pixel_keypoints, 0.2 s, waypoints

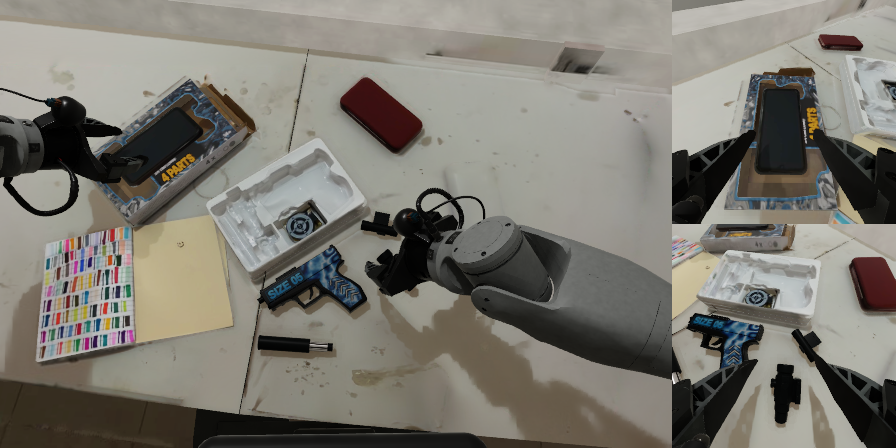R 79 37 787, -42 -5 90, 68 -67 29, 82. L -349 -133 829, 49 -14 86, 70 65 -29, 82. Camera 806, 0 -36 -93

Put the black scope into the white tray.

R605567494540585501586520498 L225383500313411499276355501
